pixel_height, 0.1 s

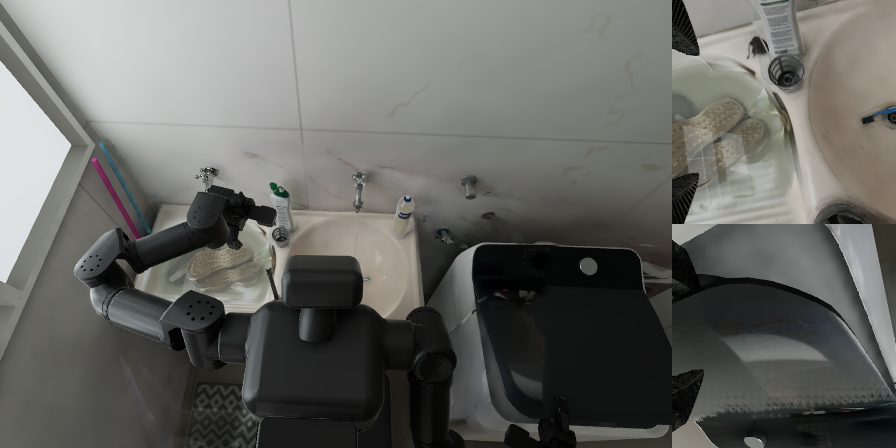R 614 1230 118, 37 64 68, 23 -77 60, 60. L -271 1126 611, 4 99 15, -26 15 -95, 95. Camera 1363, 1 87 50, 100 -1 0

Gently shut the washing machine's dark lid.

R547405099510505501507 L247232237500500500499
